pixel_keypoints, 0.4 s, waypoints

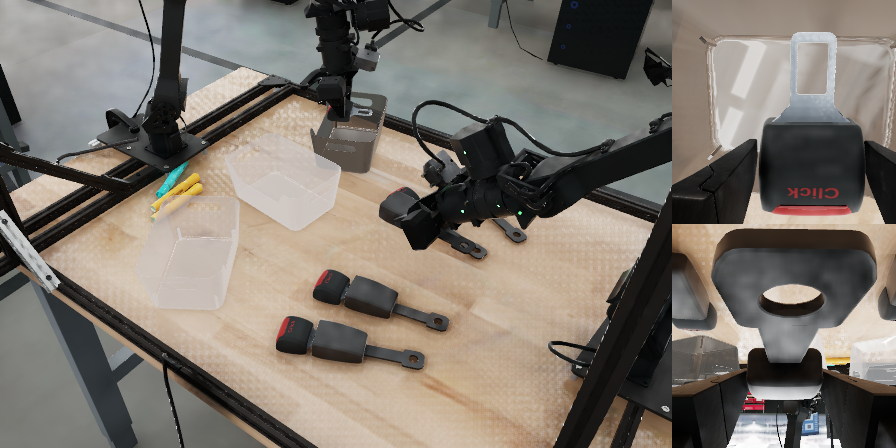R 119 -17 945, -62 11 77, -64 50 -58, 50. L 15 -238 1204, 14 77 62, -21 63 -74, 50. Camera 705, 0 -76 -65

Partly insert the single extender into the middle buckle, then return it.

R637493522582498507572512533 L500258513507346526510335500
